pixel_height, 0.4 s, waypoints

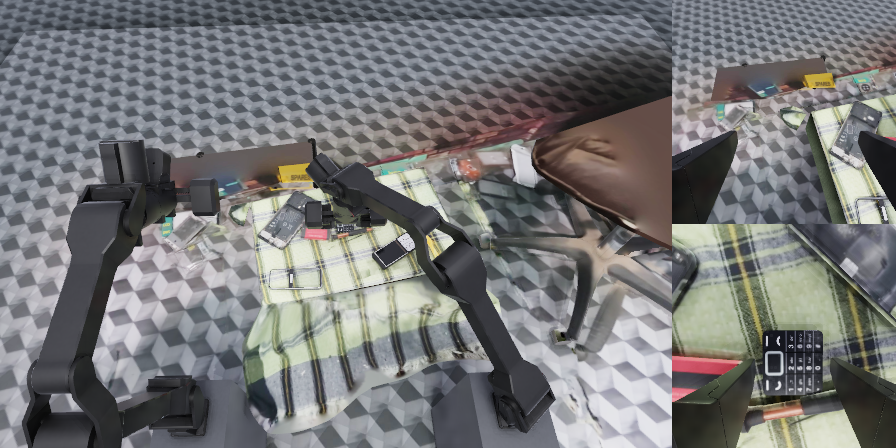R 0 848 550, -2 96 27, 100 1 4, 52. L -308 599 465, 0 67 74, 100 0 0, 86. Camera 862, -2 84 54, 100 3 0

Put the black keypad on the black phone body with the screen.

R346224012500500500481 L179191263
